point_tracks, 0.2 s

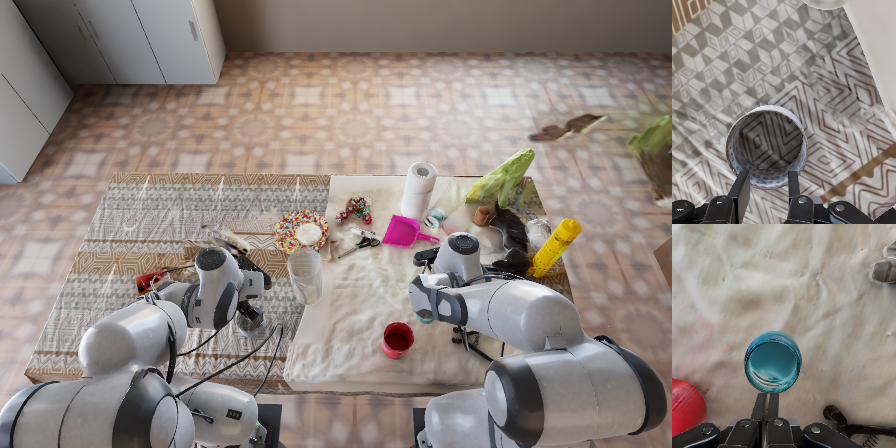R 293 232 1204, 2 54 84, 97 -21 11, 4. L -267 262 1199, 4 54 84, 76 54 -37, 31. Camera 1253, -2 -57 -82
0: (442.7, 285.5, 1.104)
1: (430.7, 303.3, 1.203)
2: (438.5, 301.3, 1.206)
10: (235.6, 297.2, 1.098)
11: (251.4, 318.1, 1.189)
12: (239.9, 307.5, 1.208)

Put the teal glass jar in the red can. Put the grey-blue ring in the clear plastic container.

0: (438.8, 283.4, 1.129)
1: (425.4, 302.8, 1.225)
2: (437.1, 299.6, 1.230)
10: (238.5, 295.7, 1.124)
11: (252.1, 318.2, 1.213)
12: (241.8, 307.2, 1.233)
